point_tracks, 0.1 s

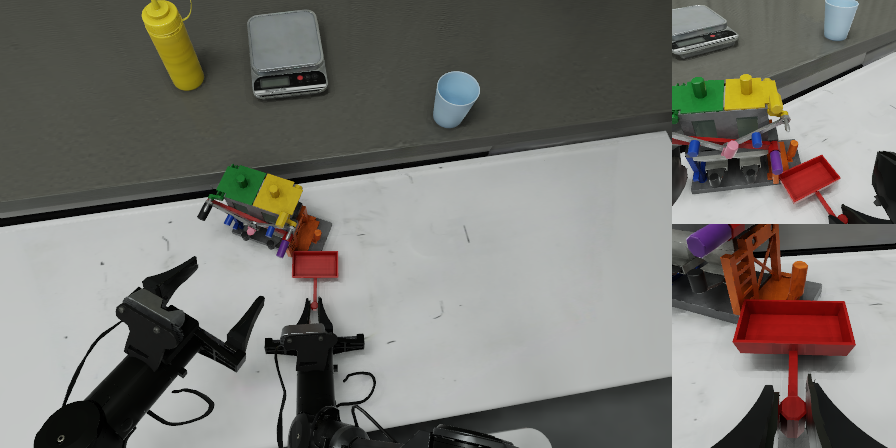R -37 144 761, -5 -70 71, 100 -4 3, 12. L -147 83 565, 47 -61 64, 87 46 -19, 98. Camera 794, 0 -38 -92
0: (315.6, 371.8, 0.675)
1: (305.3, 307.4, 0.760)
2: (323.9, 306.5, 0.761)
10: (154.2, 363.6, 0.488)
11: (260.3, 310.9, 0.554)
12: (185.7, 266.4, 0.577)

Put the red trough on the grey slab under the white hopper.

0: (322.8, 371.5, 0.673)
1: (315.4, 306.6, 0.758)
2: (326.9, 306.1, 0.759)
10: (162.3, 360.7, 0.501)
11: (262.2, 307.7, 0.568)
12: (194.1, 267.4, 0.589)
